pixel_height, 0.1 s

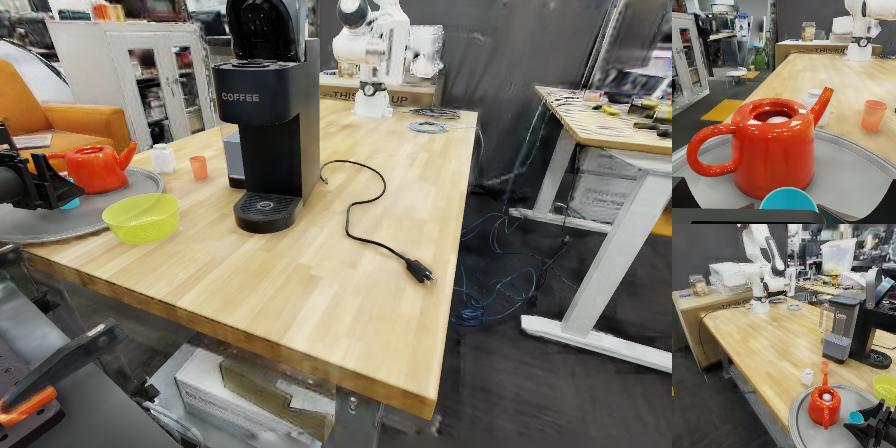R -536 291 606, 23 10 97, 97 0 -23, 53. Camera 323, 1 51 86, 100 -2 0

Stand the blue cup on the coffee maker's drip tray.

R068191032500499500493
